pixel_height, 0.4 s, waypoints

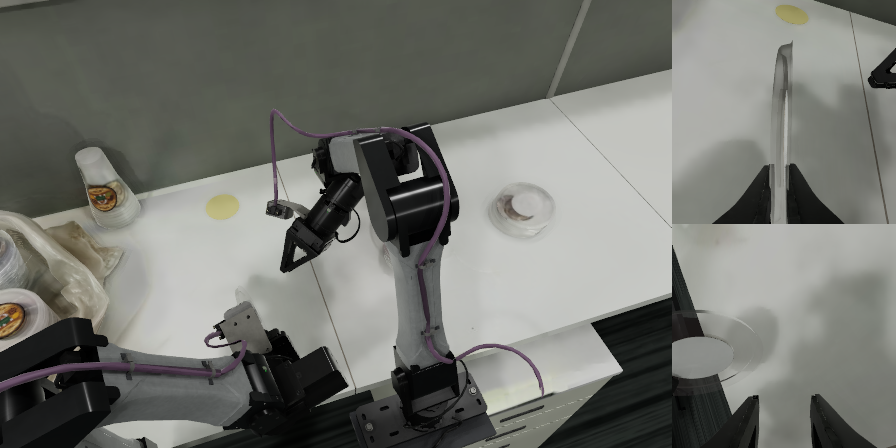R -83 755 518, -60 67 -43, 23 67 71, 26. L -129 747 375, -27 48 83, 88 -23 42, 5. Camera 855, 0 78 63, 100 0 0

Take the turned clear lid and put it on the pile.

R285263102502499508499 L257313121523487456495
